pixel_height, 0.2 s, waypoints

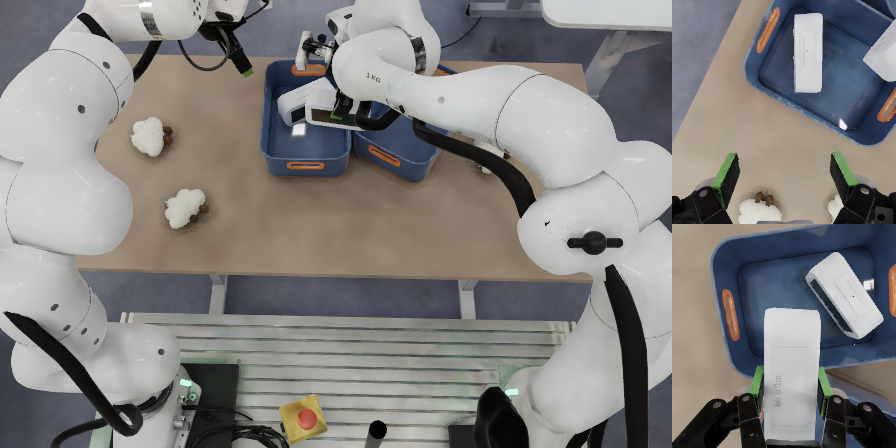R 11 944 743, -25 97 5, 16 -1 99, 47. L -197 899 822, 22 97 13, 50 1 -87, 82. Camera 1118, 0 90 44, 100 0 0

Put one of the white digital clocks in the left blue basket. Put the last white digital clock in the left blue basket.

R323104172499491500459 L225056238499500500500
